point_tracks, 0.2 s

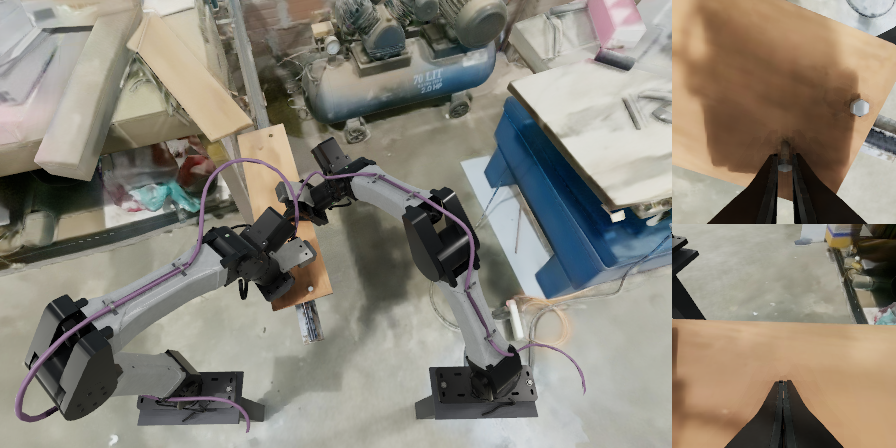R -118 -11 930, -81 47 34, -30 -84 44, 0. L -114 121 847, 24 33 92, 58 71 -40, 9. Camera 1625, -2 -47 -88
0: (327.1, 194.1, 0.889)
1: (287.2, 223.0, 0.926)
2: (285.1, 215.9, 0.935)
10: (260.1, 267.5, 0.737)
11: (286.7, 285.3, 0.841)
12: (279.6, 275.0, 0.853)

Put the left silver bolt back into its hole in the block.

0: (327.0, 194.1, 0.889)
1: (287.2, 223.0, 0.926)
2: (285.1, 215.9, 0.935)
10: (267.0, 262.5, 0.739)
11: (284.8, 284.4, 0.843)
12: (279.9, 277.3, 0.851)
